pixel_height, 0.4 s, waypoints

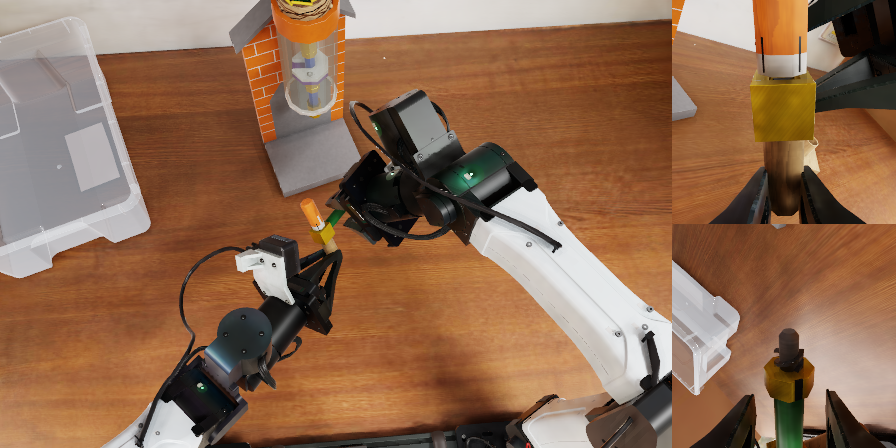R 11 668 283, -57 80 18, 62 56 -55, 33. L -5 697 228, 57 18 80, 74 -54 -41, 15. Camera 893, 0 93 37, 100 0 0

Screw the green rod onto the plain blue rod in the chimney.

R342210224500500500469 L330258196500500500485
